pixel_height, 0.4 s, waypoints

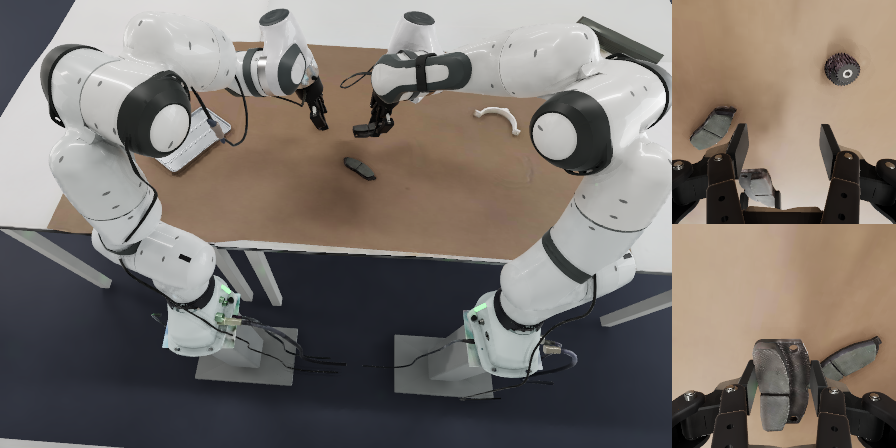R 120 878 762, -19 98 -4, 19 0 -98, 42. L -28 866 782, 30 95 3, -8 0 100, 59. Camera 969, 1 89 45, 100 -1 0

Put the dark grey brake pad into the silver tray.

R354123087501491497460 L335122113501477491507
